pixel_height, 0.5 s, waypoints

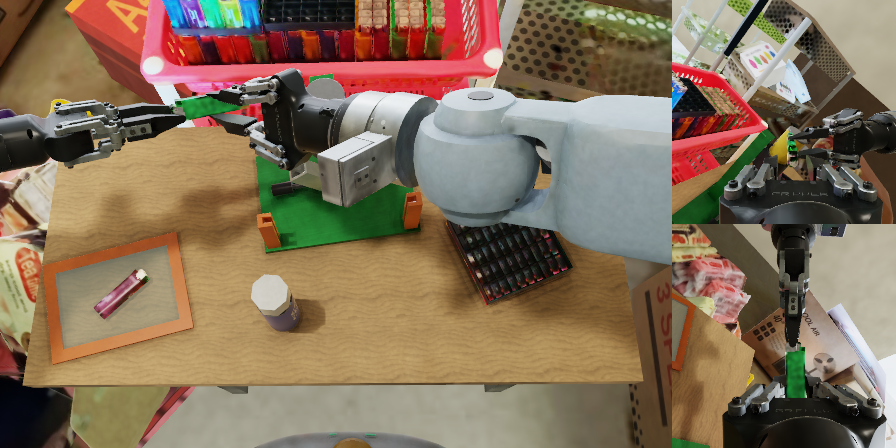R -149 572 337, -80 42 42, -5 -75 66, 20. L -192 568 325, 92 23 31, 39 -62 -68, 32. Camera 1364, -4 94 34, 100 4 0

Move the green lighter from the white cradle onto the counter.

R215106792500500500480 L167116797500500500502
